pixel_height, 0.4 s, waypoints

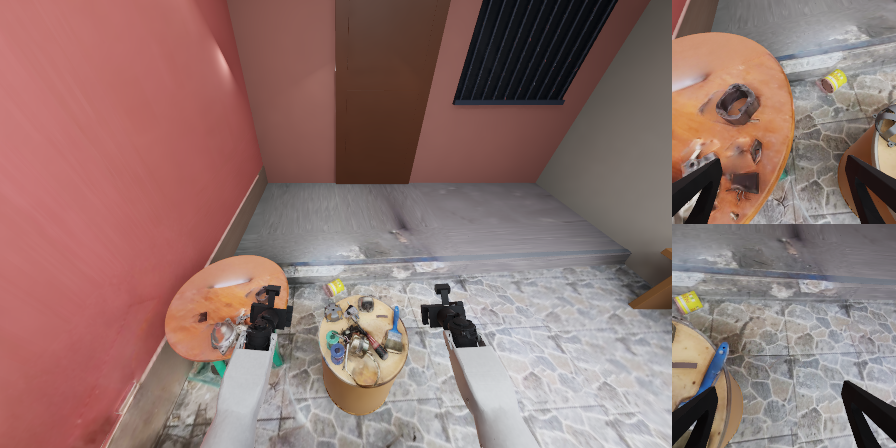R 359 745 435, 11 63 77, 99 -15 -1, 89. L -219 746 433, -6 62 78, 99 14 -4, 89. Base. Head 0 40. Camera 968, 0 64 77, 100 0 0

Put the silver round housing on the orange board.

R437307222500500500500 L275307221500500500499 B520505487
